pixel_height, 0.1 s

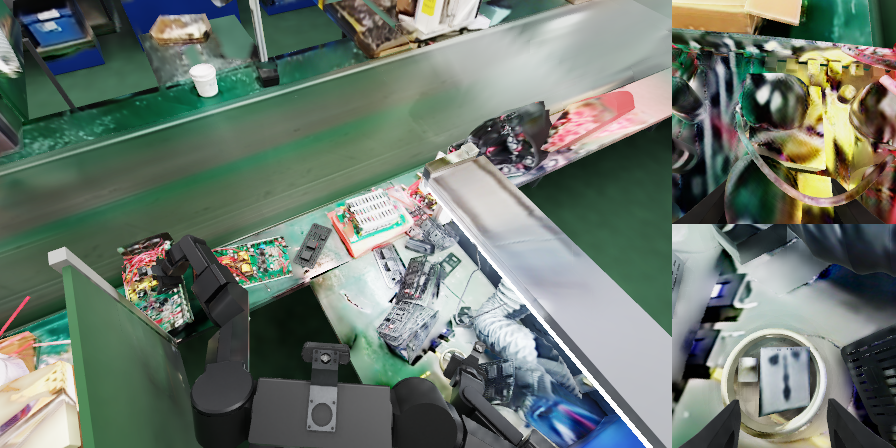R 418 1137 255, 28 81 51, 87 1 -49, 47. L -585 1169 514, -61 72 -33, -52 -5 85, 50. Camera 1227, 2 83 56, 100 -3 0

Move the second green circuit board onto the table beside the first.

R462364090500500500501 L164287042499501497480
